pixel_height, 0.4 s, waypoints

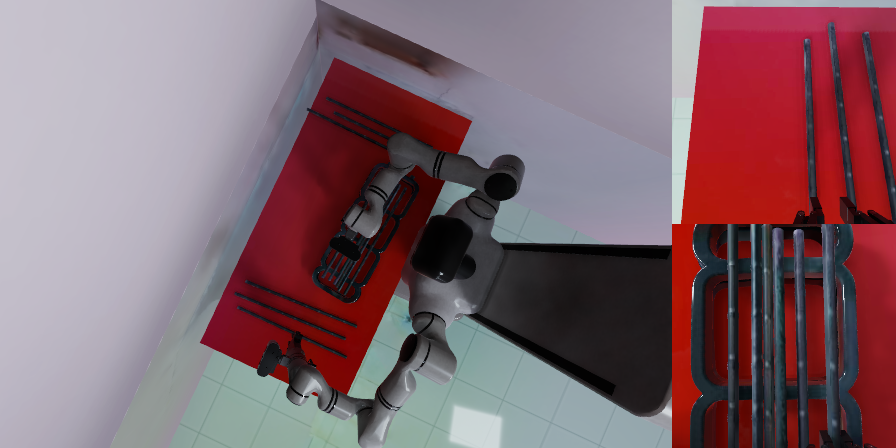R 59 1238 49, 0 100 0, -86 0 51, 11. L -146 1226 -340, -19 98 9, 41 0 91, 23. Camera 1326, 0 100 4, 100 0 0

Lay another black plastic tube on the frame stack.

R353225069500500500489 L293336052500500500501
